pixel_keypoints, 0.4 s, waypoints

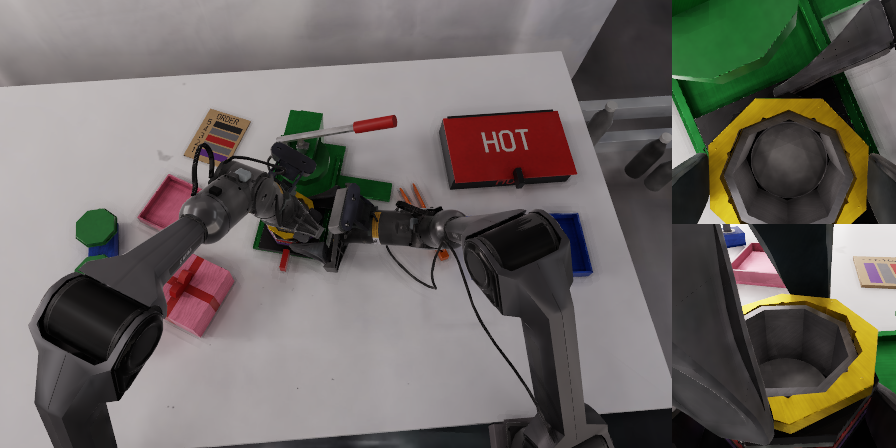R -54 0 915, -92 -4 39, 22 -89 41, 82. L -76 -18 886, 19 13 97, 83 51 -23, 80. Camera 860, 0 -42 -91

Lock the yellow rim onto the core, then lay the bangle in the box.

R533504500462535503475466498 L437462513478507511435467509
